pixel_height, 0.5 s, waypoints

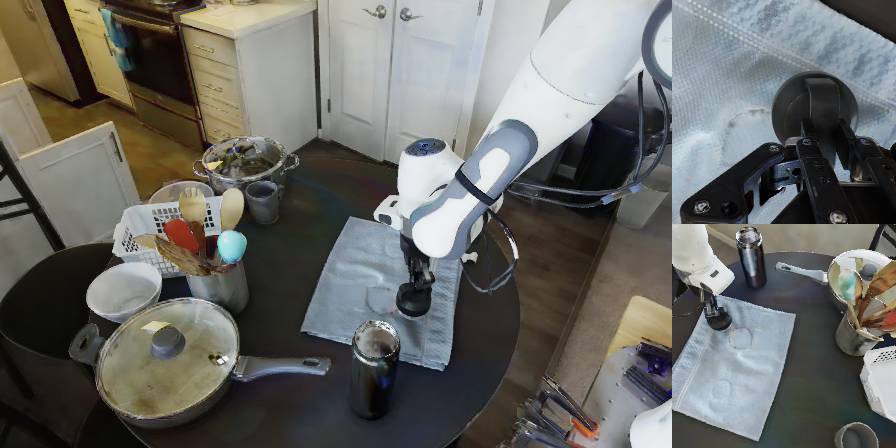R 170 720 638, 8 100 0, 19 -1 -98, 20. Camera 832, 0 65 76, 100 1 0

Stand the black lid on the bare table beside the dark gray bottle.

R439347116502501499480
